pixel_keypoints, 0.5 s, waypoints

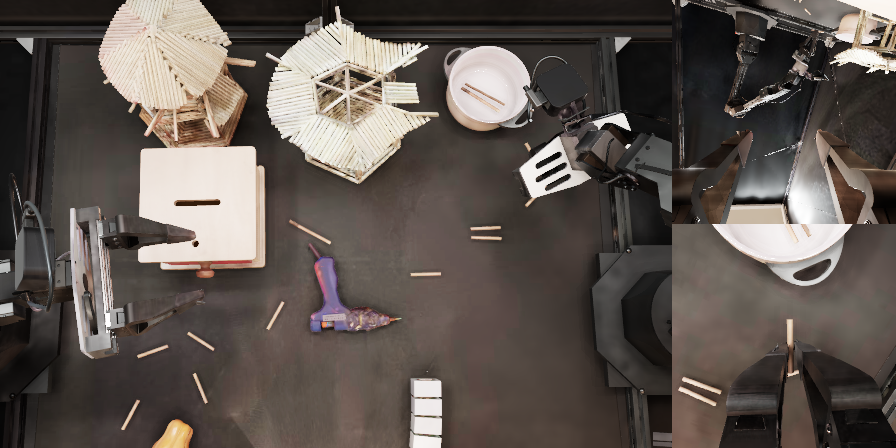R 279 -95 835, -17 -15 98, 88 -47 8, 3. L -153 43 626, 98 -17 13, -20 -91 36, 58. Camera 871, 1 -16 -99

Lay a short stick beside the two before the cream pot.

R726457494668464493676449494 L236593500350510500359615500
